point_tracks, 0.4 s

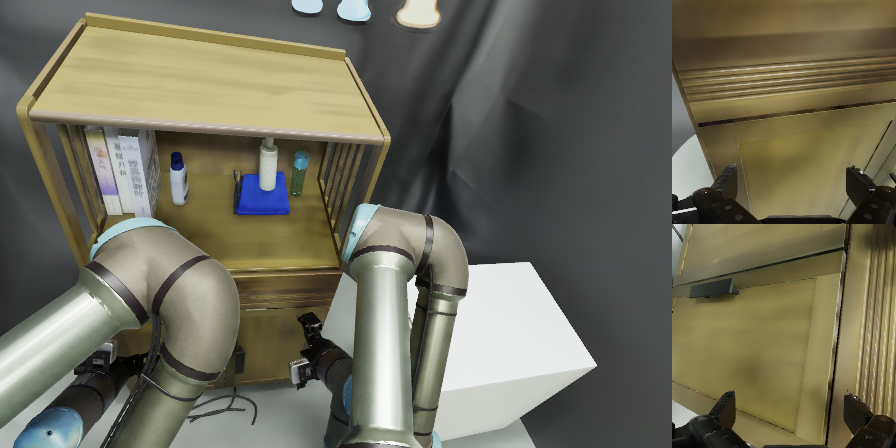R -85 278 951, -45 -14 88, -9 -98 -20, 88. L -454 276 845, -11 -15 98, 98 14 13, 88. Camera 711, 20 -70 -68
0: (322.5, 355.1, 0.846)
1: (304.7, 353.4, 0.962)
2: (300.3, 314.3, 0.941)
10: (107.2, 376.0, 0.727)
11: (158.5, 349.3, 0.852)
12: (108.1, 344.7, 0.838)

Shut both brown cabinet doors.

done
